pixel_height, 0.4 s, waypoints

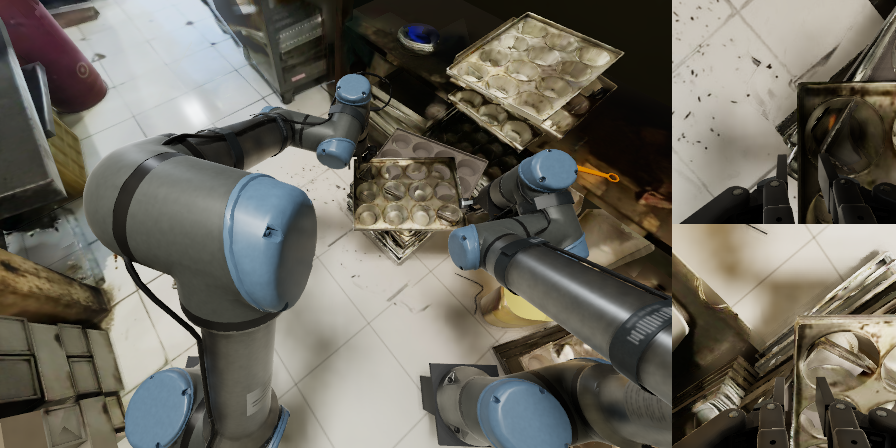R 373 669 378, 5 96 28, -100 5 2, 23. L 49 694 561, 5 99 15, 100 -5 -2, 24. Camera 1005, -1 89 45, 100 1 0

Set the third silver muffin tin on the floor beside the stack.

R468217297501502499501 L355164275501501501500
